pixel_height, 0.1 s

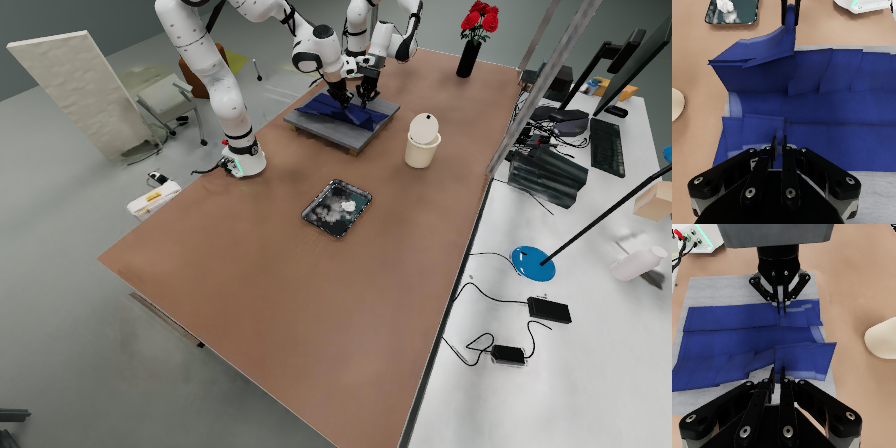R 25 666 1160, 23 93 30, 80 -1 -60, 12. L 127 742 1290, -24 91 -35, -84 -1 54, 12. Camera 862, -1 81 59, 100 2 0

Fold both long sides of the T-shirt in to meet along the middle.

R349106177503499500488 L364105122500500500488
